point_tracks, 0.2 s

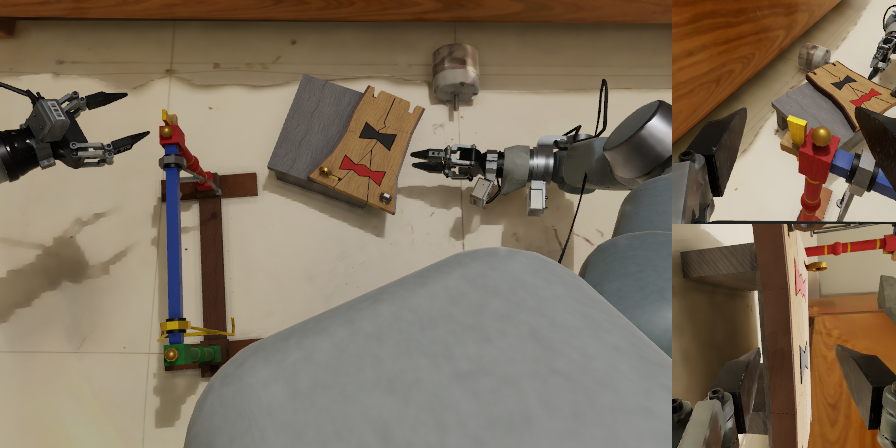R 155 -122 1129, -98 -8 21, -18 -28 -94, 50. L -300 -161 872, 78 -40 48, 53 83 -17, 69. Camera 1203, 0 -22 -98
0: (481.2, 164.2, 1.105)
1: (417.8, 167.2, 1.162)
2: (416.1, 153.1, 1.096)
10: (50.9, 141.7, 0.814)
11: (147.4, 139.3, 0.864)
12: (119.2, 91.1, 0.879)

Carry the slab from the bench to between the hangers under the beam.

0: (481.3, 165.7, 1.114)
1: (418.1, 167.5, 1.170)
2: (417.2, 153.0, 1.103)
10: (51.1, 141.7, 0.814)
11: (147.7, 139.5, 0.864)
12: (119.2, 90.9, 0.879)
